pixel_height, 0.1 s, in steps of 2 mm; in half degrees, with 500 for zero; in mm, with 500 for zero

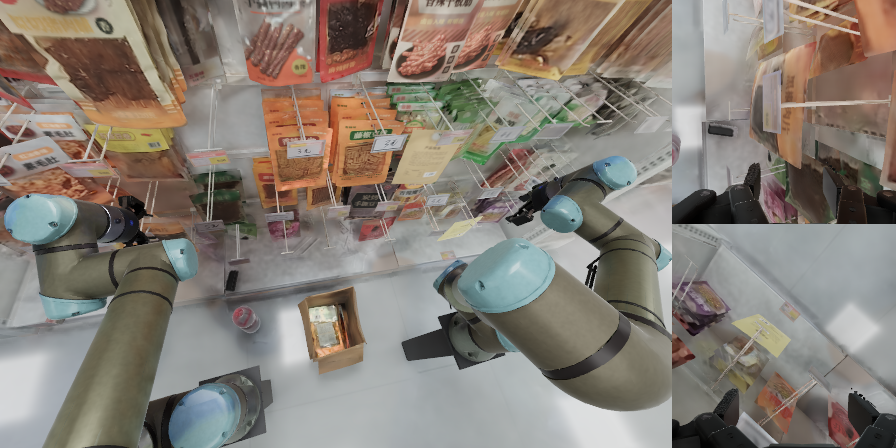R 656 686 473, 3 96 29, -61 25 -75, 87. L -433 660 338, -8 89 45, -16 -45 88, 54. Camera 1314, 8 87 49, 100 -9 0

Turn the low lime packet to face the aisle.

R514212309499498499501 L149227327500500500501
